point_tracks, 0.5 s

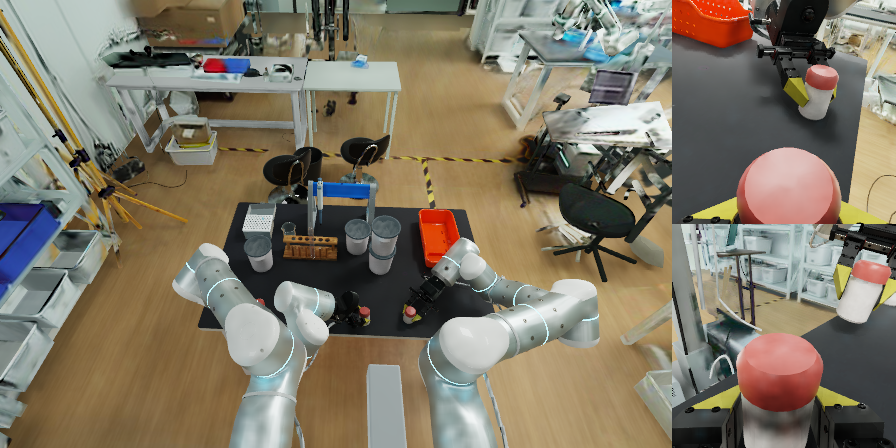R 285 358 1343, -67 73 -14, -68 -55 48, 41. L 106 352 1309, 75 32 58, 32 58 -75, 40. Camera 1269, 0 -67 -75
0: (428.9, 292.6, 1.359)
1: (415.4, 321.1, 1.328)
2: (403.1, 310.6, 1.358)
10: (340.5, 311.1, 1.240)
11: (367.1, 323.0, 1.287)
12: (361.0, 310.6, 1.332)

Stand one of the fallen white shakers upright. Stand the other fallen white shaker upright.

0: (428.6, 292.6, 1.361)
1: (413.6, 319.7, 1.334)
2: (404.4, 311.9, 1.356)
10: (337.5, 311.7, 1.268)
11: (362.0, 323.3, 1.320)
12: (359.7, 312.7, 1.349)
